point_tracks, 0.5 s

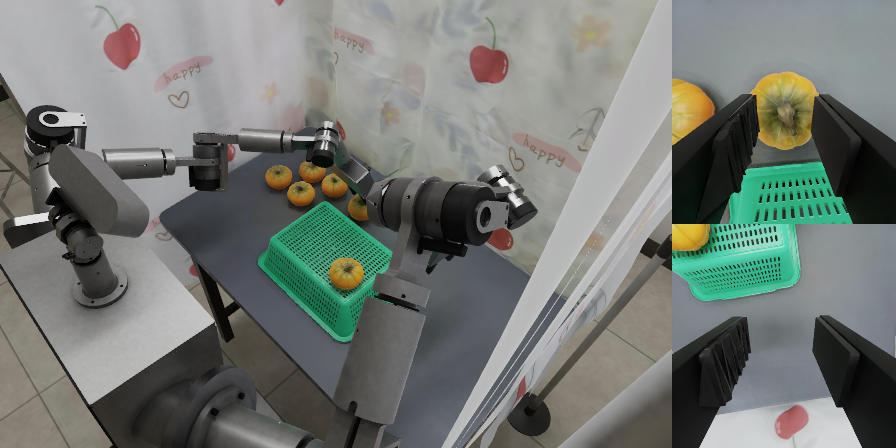R 213 74 1025, -11 50 86, 82 -45 37, 47. L 70 -84 1353, 30 43 85, 62 59 -52, 37. Camera 1065, 0 -65 -76
0: (456.0, 232.0, 0.921)
1: (425.5, 267.0, 1.013)
2: (449.0, 252.0, 1.037)
10: (349.1, 171.2, 1.251)
11: (367.9, 199.5, 1.338)
12: (354.6, 188.1, 1.368)

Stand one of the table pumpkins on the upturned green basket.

0: (456.0, 231.9, 0.921)
1: (425.6, 266.9, 1.013)
2: (448.9, 252.0, 1.037)
10: (351.1, 177.4, 1.259)
11: (368.1, 202.7, 1.353)
12: (354.2, 193.4, 1.376)
